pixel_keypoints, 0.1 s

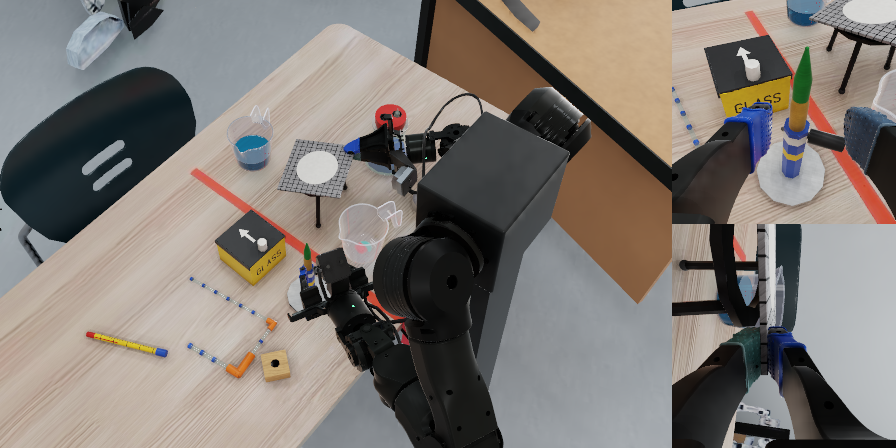R 28 -141 1412, -99 9 12, -15 -55 -82, 3. L -30 73 1210, -39 -52 76, 91 -35 23, 42. Camera 1206, 1 -56 -83

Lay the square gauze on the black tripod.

R577381500515395499515386502 L511631497499553497462576496
